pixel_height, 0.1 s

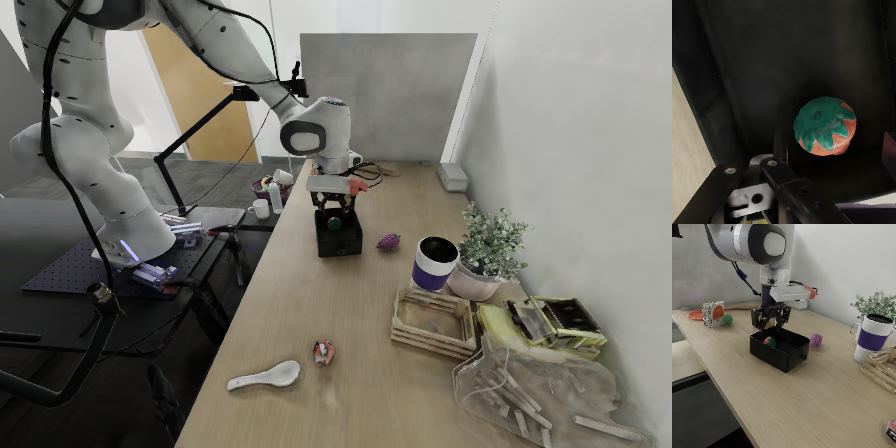R -8 473 644, 0 100 1, -99 0 13, 64. Camera 539, 0 62 78, 100 0 0

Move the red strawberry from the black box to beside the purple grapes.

R334222040498503500499
